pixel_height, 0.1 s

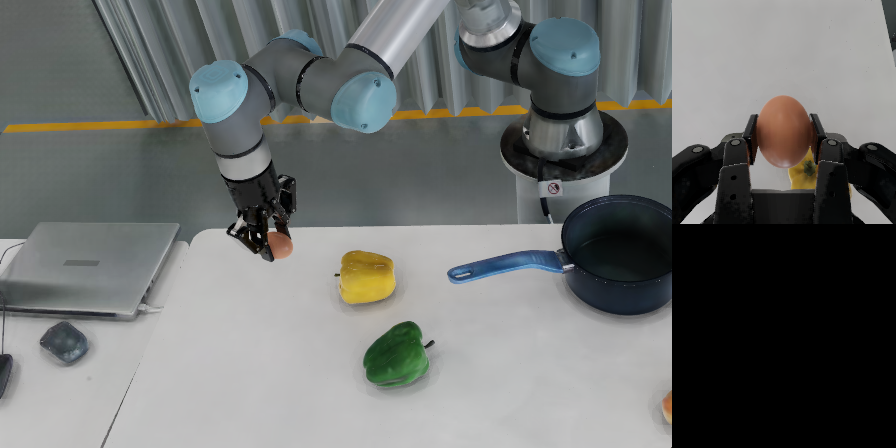R -256 804 826, 0 100 1, 59 -1 81, 41. Camera 904, -14 68 72, 98 19 0

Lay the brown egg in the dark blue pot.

R275237117500500500460
